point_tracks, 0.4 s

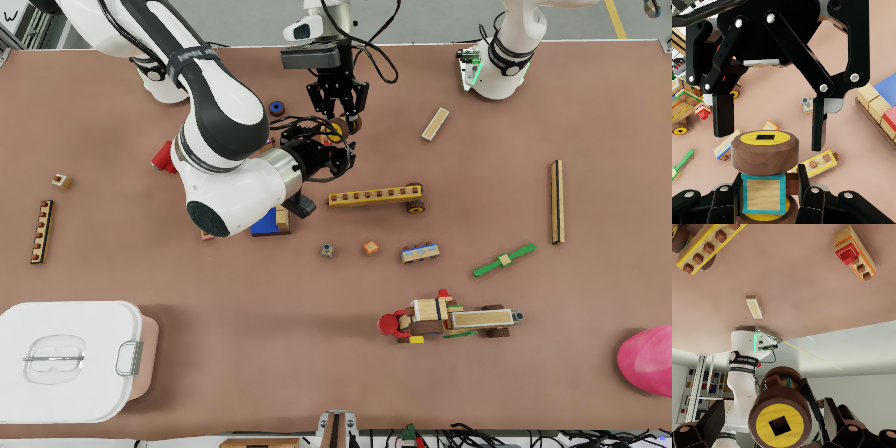R 2 -185 737, 53 -51 68, -82 -51 26, 84. L 11 -210 756, 12 84 53, -84 -20 51, 43. Camera 933, -2 -35 -94
0: (303.0, 158.2, 0.656)
1: (357.3, 147.6, 0.723)
2: (316.9, 125.8, 0.751)
10: (334.7, 67.8, 0.692)
11: (329.2, 126.4, 0.772)
12: (353.7, 128.3, 0.740)

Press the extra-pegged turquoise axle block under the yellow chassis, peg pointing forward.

0: (303.6, 156.3, 0.655)
1: (358.1, 145.8, 0.722)
2: (317.2, 124.0, 0.750)
10: (335.9, 71.4, 0.696)
11: (338.3, 129.8, 0.766)
12: (347.1, 130.5, 0.755)
